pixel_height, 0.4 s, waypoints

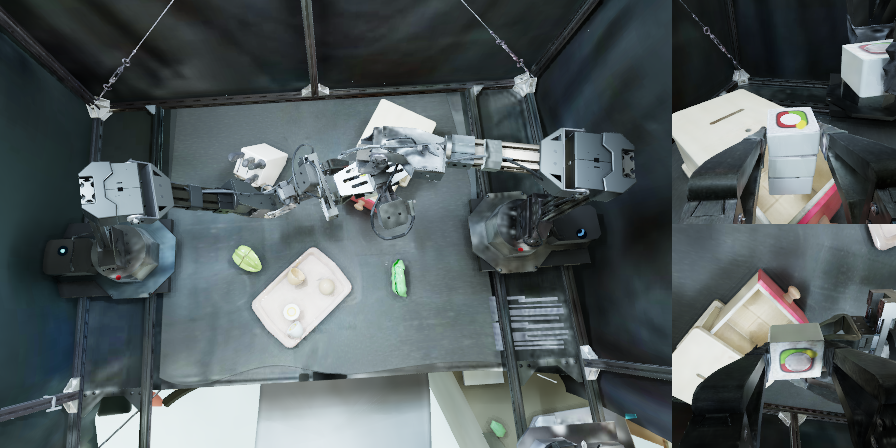R 70 806 278, 2 100 0, -95 2 -32, 36. L 54 863 329, 94 0 33, 33 -1 -94, 37. Camera 1030, 0 97 24, 100 0 0

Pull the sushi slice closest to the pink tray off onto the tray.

R383241221501499501484 L360174167500499500483
